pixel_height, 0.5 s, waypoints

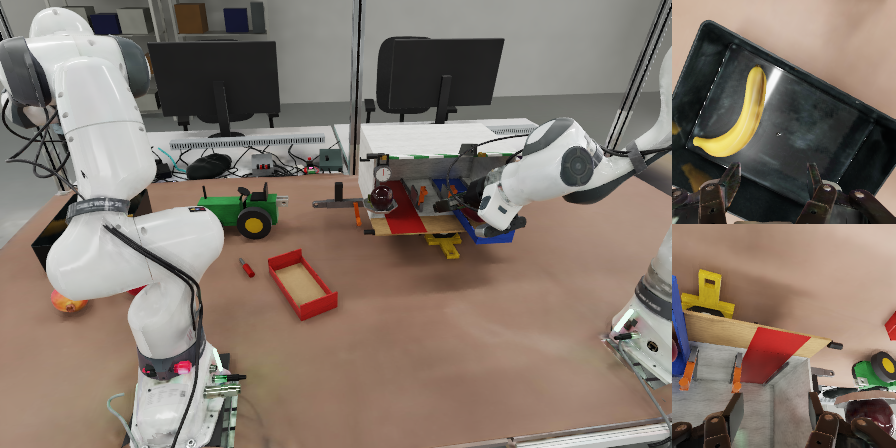R 279 475 853, -38 60 70, -88 0 -48, 58. L -729 534 1053, -1 100 1, 62 1 -78, 59. Camera 723, 0 53 85, 100 -1 0

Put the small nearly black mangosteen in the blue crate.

R420196278511477507518 L093187190500500499501
